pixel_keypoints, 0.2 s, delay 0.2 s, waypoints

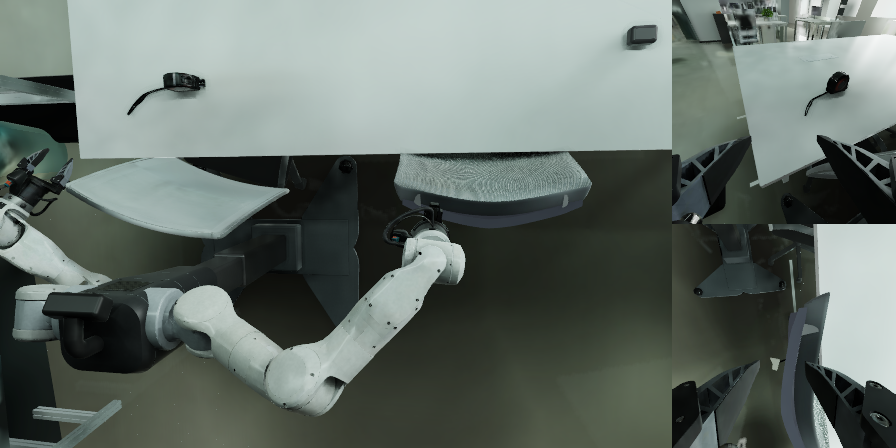R 222 9 1035, 18 -23 96, 9 -97 -25, 54. L -814 -193 1313, 42 -82 39, 91 40 -13, 80. Camera 1306, -18 12 -98

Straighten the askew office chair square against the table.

R590531501584530501590490503
